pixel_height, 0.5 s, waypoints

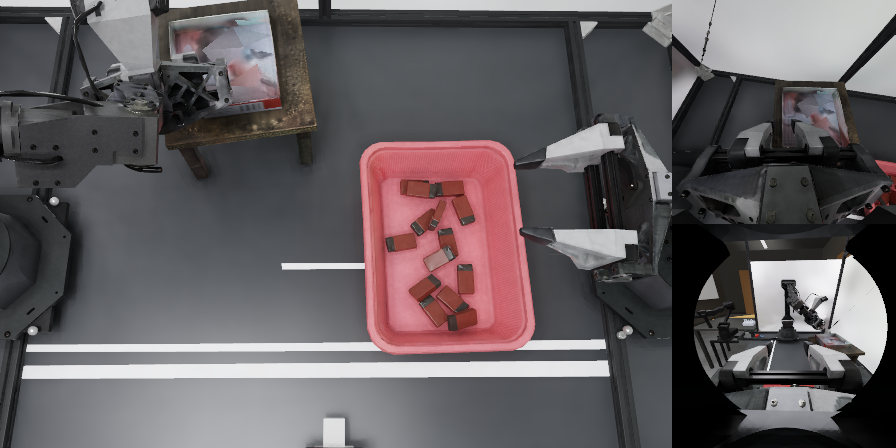R 180 480 172, -100 -8 0, 0 -3 100, 57. L -199 594 372, -13 68 72, 98 0 18, 28. Camera 795, 1 96 29, 100 -1 0

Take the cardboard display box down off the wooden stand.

R529197315 L174086169500501502499
